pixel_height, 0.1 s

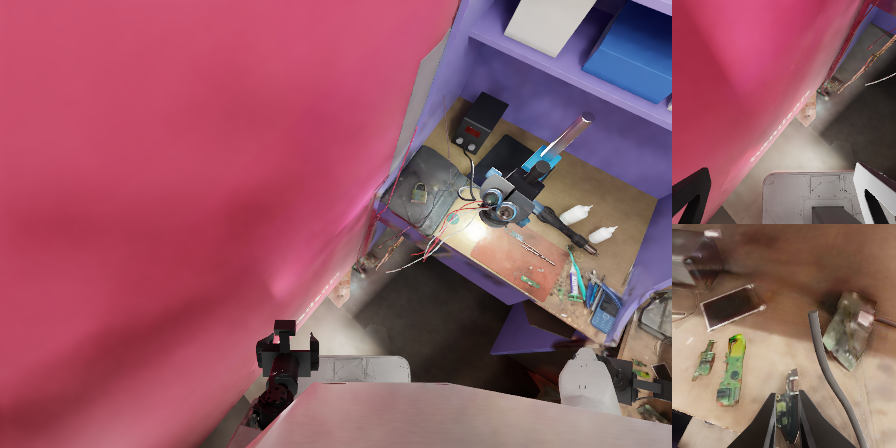R 769 957 -60, 82 53 -21, -29 7 -95, 14. L -103 831 52, 1 76 65, 100 0 -1, 89. Base. Camera 992, 0 92 38, 100 0 0

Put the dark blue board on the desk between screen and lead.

R630388030499501500496 L292338161500500500500
